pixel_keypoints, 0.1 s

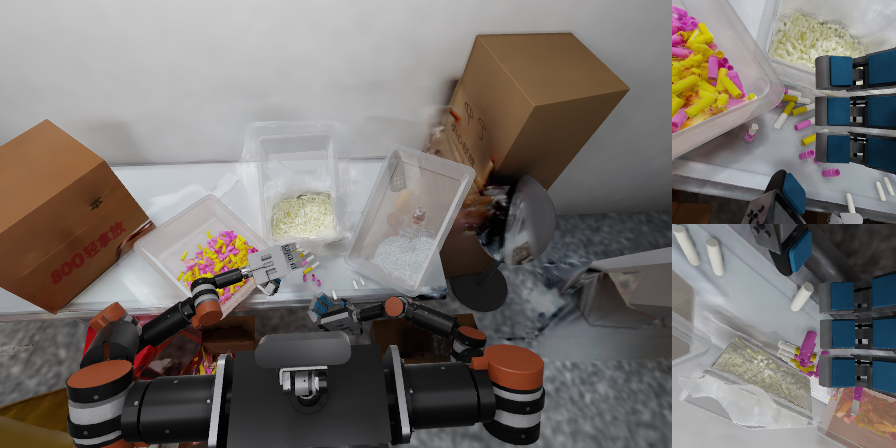R 0 301 1426, -4 -69 72, 100 -1 4, 20, tips -99 -69 133, -92 -100 128, -67 -117 125, -40 -131 120. L -193 179 1304, -17 19 97, 62 -74 26, 20, tips -100 70 133, -91 102 127, -64 116 124, -36 127 116. Camera 1370, 1 -53 -84

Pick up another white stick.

R500654503493614503506614503t500500500i500501500m500500500r500501500 L448572500451566501442583499t499500500i500500500m500500500r500500500
